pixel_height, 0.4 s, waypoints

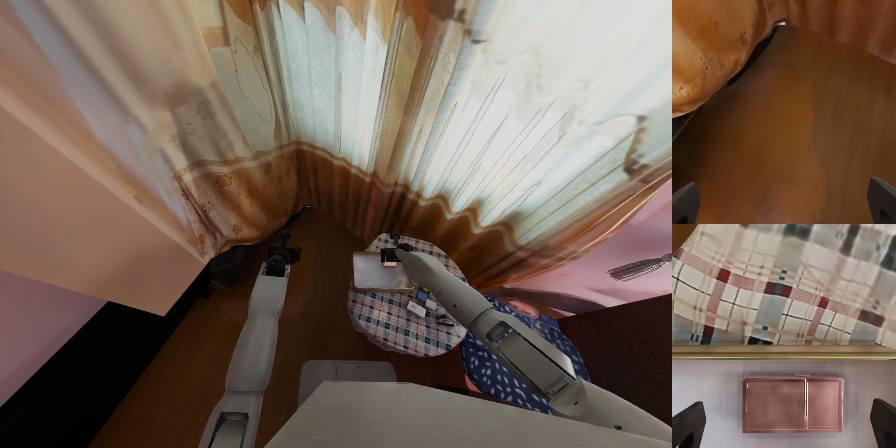R 285 886 457, -1 92 40, 100 1 0, 89. L -223 748 429, -6 65 76, 98 17 -6, 89. Base. Camera 966, 0 80 60, 100 0 0

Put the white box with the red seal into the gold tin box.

R399262112498479499476 L287248218500500500501 B500500500
